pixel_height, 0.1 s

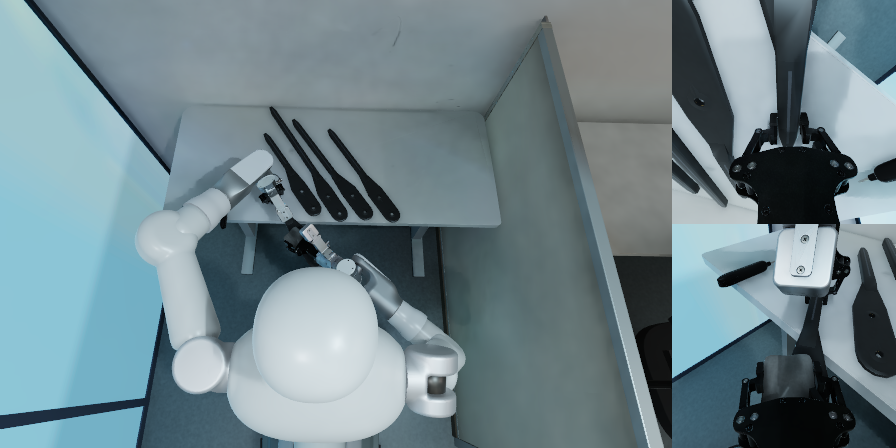R -115 1181 432, -69 40 61, 66 0 75, 58. L -193 1186 578, 4 99 13, -84 11 -53, 24. Camera 1202, 2 93 38, 100 -2 0

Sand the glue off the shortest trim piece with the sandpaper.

R300232020500500500482 L275199017500500500487
